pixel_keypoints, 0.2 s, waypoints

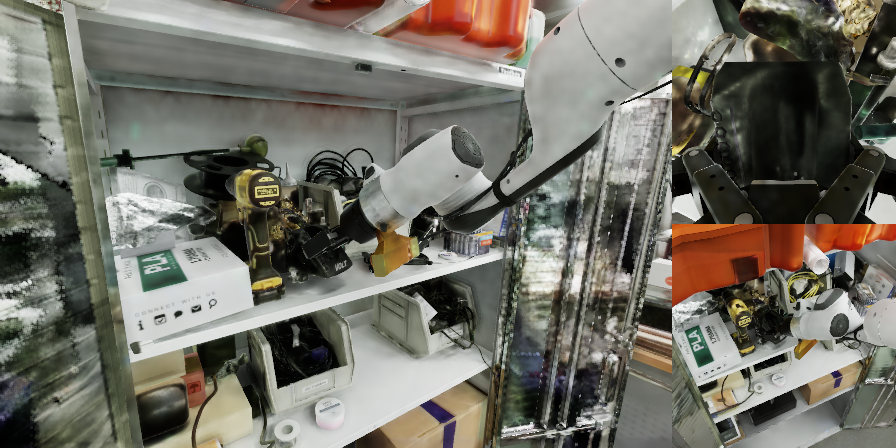R -41 59 649, -65 48 59, 59 -17 79, 86. Camera 572, 0 -98 -21

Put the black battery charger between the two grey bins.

R523501496471550522492539473
